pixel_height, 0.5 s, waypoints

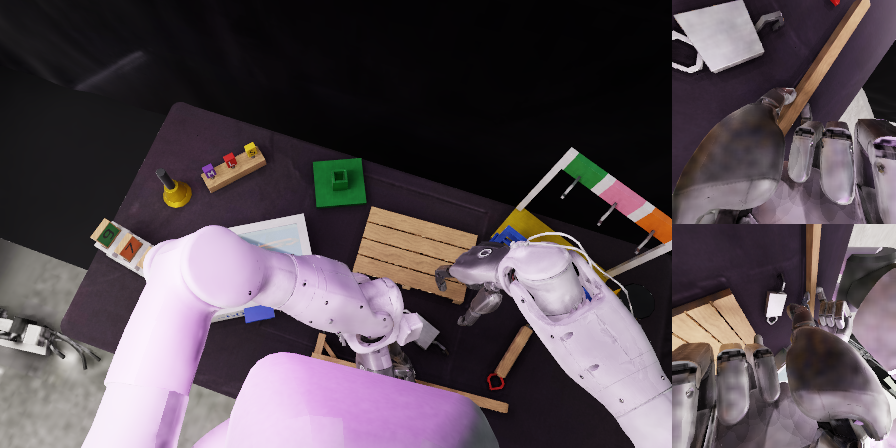R 224 919 174, -7 94 -34, 33 -30 -90, 62, tips -60 -58 199, -56 -132 199, -27 -77 97, -7 -80 91, 11 -88 81. L 139 1006 36, 74 64 -18, -24 0 -97, 15, tips -46 82 191, -45 107 191, -27 77 97, -6 80 92, 12 87 83. Camera 1032, 0 94 34, 100 0 0

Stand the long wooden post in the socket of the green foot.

R458302113500500500502t500500500i500501500 L411382051500500500485t500500500
